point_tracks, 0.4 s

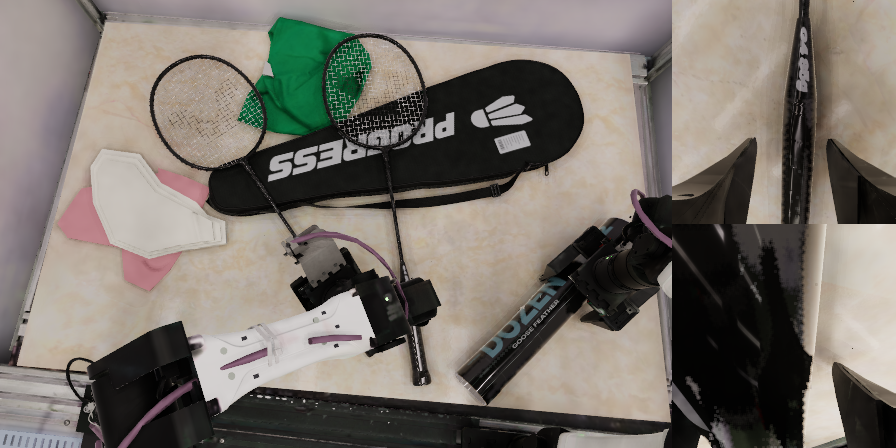R 406 123 750, 7 25 97, 64 73 -24, 86. L -7 117 722, -34 -22 91, 80 -58 16, 51. Camera 776, -1 -26 -97
0: (605.6, 287.4, 0.634)
1: (546.1, 271.3, 0.762)
2: (592.8, 318.5, 0.737)
10: (360.2, 324.2, 0.612)
11: (348.9, 280.9, 0.728)
12: (314.9, 306.4, 0.716)

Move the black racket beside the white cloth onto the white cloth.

0: (606.1, 285.9, 0.629)
1: (545.4, 267.3, 0.757)
2: (591.5, 314.9, 0.735)
10: (358.3, 317.7, 0.631)
11: (348.1, 276.9, 0.747)
12: (315.2, 301.0, 0.735)
